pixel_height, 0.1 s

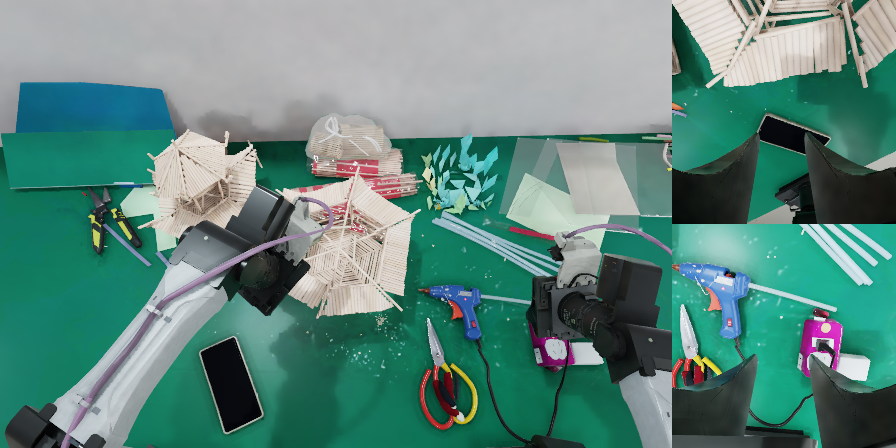R 375 744 194, -6 83 56, 99 -1 13, 50. L -110 707 216, 18 96 22, 75 1 -66, 44. Camera 889, 1 90 44, 100 -1 0

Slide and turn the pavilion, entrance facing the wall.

R543309151503497503501 L284272182509530499490
